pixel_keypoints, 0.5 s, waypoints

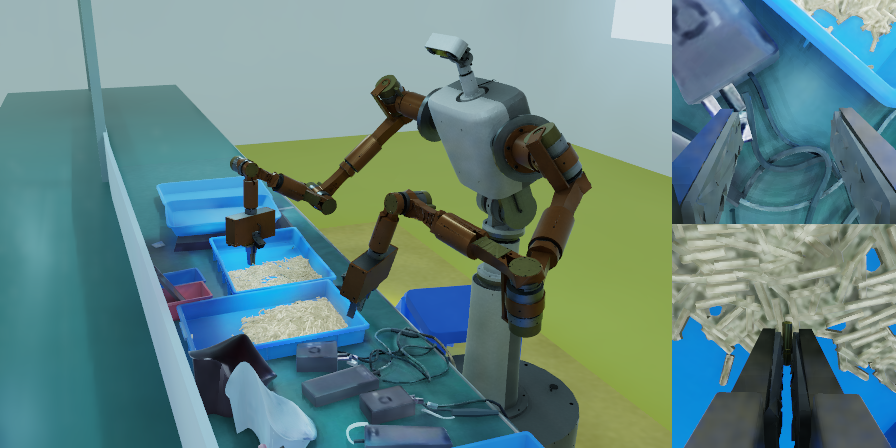R -256 110 2067, -3 95 32, -69 21 -69, 2. L 45 193 1558, -27 84 48, 50 -31 81, 30. Camera 848, 0 -94 -34

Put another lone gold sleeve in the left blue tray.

R417479495417536491413537494 L535563500526619502513634498
